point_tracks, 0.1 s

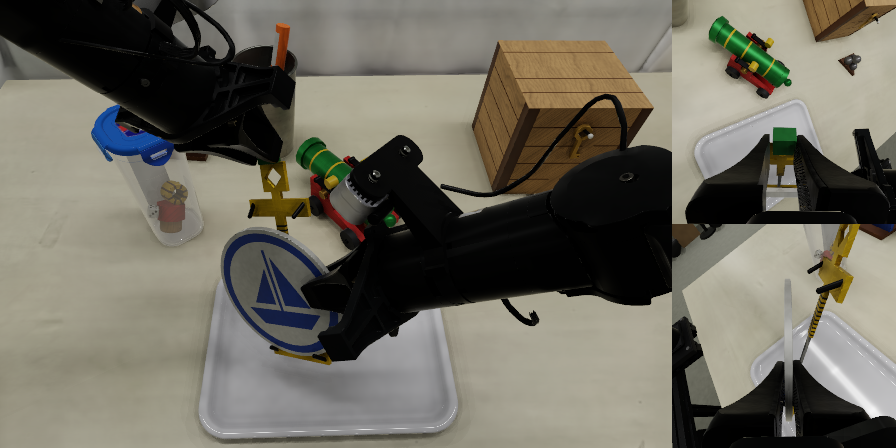R -11 53 380, -74 24 63, 50 -43 75, 5. L -65 -65 388, 51 32 80, 84 1 -55, 17. Camera 484, 2 -63 -78
0: (454.0, 259.9, 0.305)
1: (314.6, 296.3, 0.371)
2: (330.2, 280.1, 0.390)
10: (134.9, 59.6, 0.292)
11: (274.9, 144.0, 0.378)
12: (242.3, 147.6, 0.398)

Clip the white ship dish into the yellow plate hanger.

0: (457.9, 254.7, 0.313)
1: (319.6, 291.3, 0.377)
2: (332.1, 280.1, 0.393)
10: (134.8, 59.5, 0.292)
11: (267.1, 144.8, 0.382)
12: (249.3, 146.8, 0.393)
